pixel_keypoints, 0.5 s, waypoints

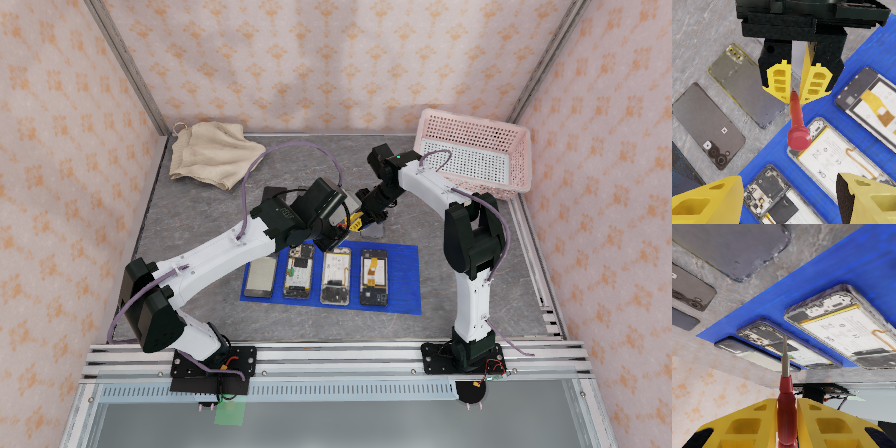R 40 0 976, -64 58 51, 57 80 -20, 10. L -11 1 859, 32 -2 95, 65 73 -20, 47. Camera 945, 2 -50 -86

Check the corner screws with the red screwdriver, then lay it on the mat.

R545457492510493489514502491 L476503500504516501487487500
